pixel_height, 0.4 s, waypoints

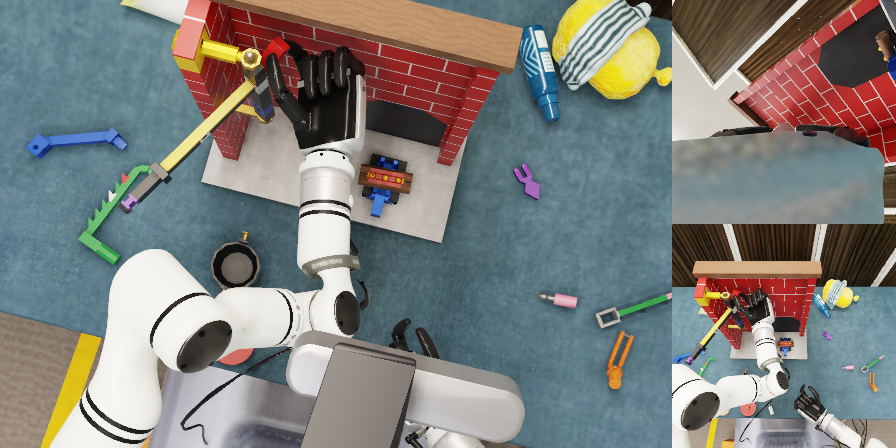R 107 1246 80, 9 -47 88, -56 70 44, 22, tips -13 78 128, -11 123 133, -17 90 80, -35 89 75, -54 94 72. L -68 965 373, -74 -38 55, 31 53 79, 17, tips 20 76 128, 23 117 134, 24 86 78, 40 87 71, 58 93 65. Camera 1360, 0 98 18, 100 0 0

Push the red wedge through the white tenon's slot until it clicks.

R413326114500500500506t500501500i500499500m500500500 L275049393493500501483t500500500i500501500r500500500
